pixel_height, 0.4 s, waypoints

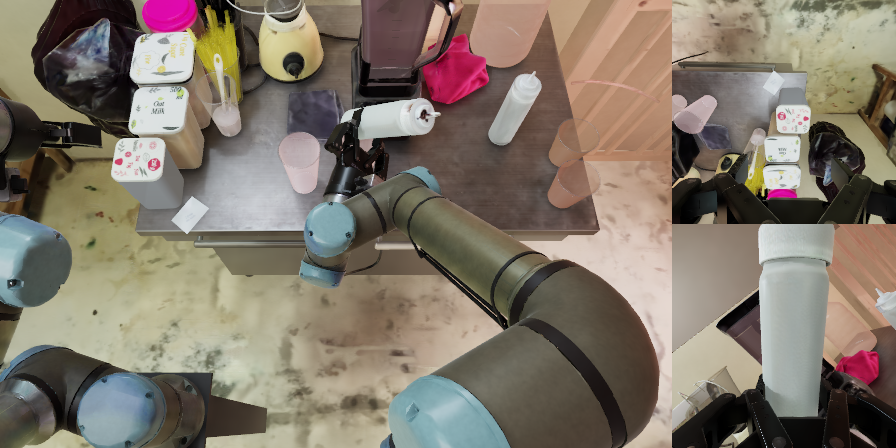R 55 746 532, 30 -6 95, 71 68 -18, 58. L -408 592 395, 1 88 47, -100 1 0, 88. Camera 1016, -1 92 40, 100 1 0

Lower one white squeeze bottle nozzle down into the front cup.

R297092355521473540489
